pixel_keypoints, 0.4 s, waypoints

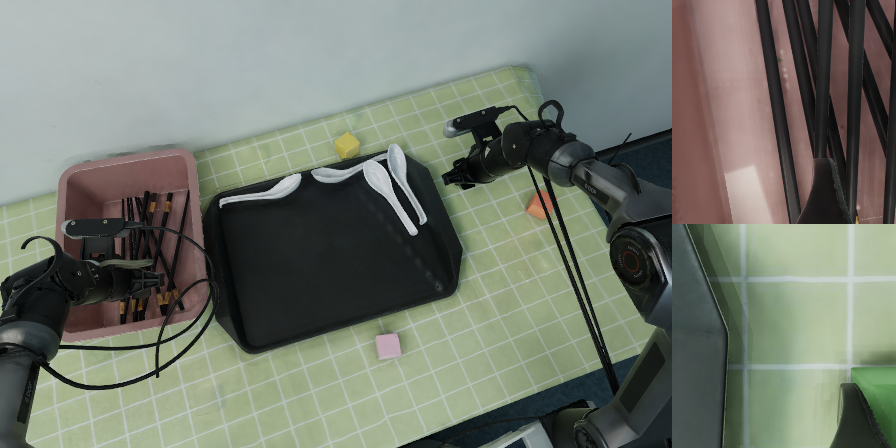R 244 -92 837, -12 10 99, 93 -34 15, 32. L -327 86 732, 0 6 100, 100 -1 0, 44. Camera 758, 0 -39 -92

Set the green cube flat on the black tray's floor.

R639407411607432428617428421 L260577355332569381275570380
